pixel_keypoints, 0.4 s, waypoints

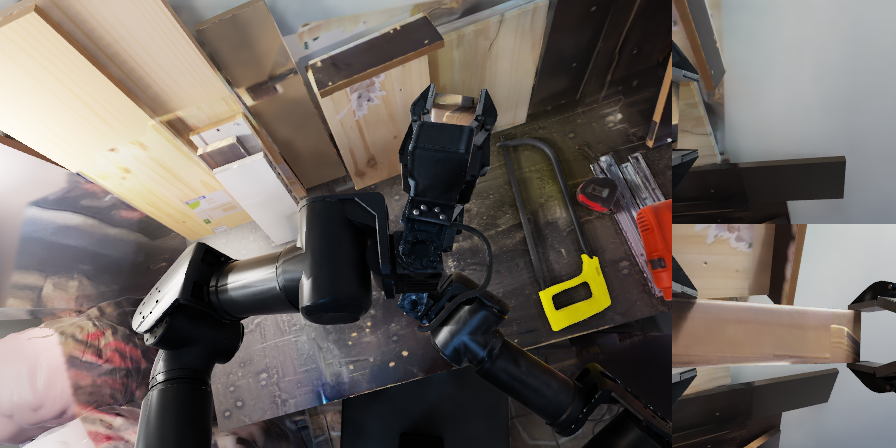R 171 -82 605, 18 -98 -11, 94 20 -26, 52. L 143 -147 448, 28 -90 33, 95 20 -25, 52. Camera 852, -22 -20 -96

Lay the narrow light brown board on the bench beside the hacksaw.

R590533499596423491615427508 L599447501636321510601314492
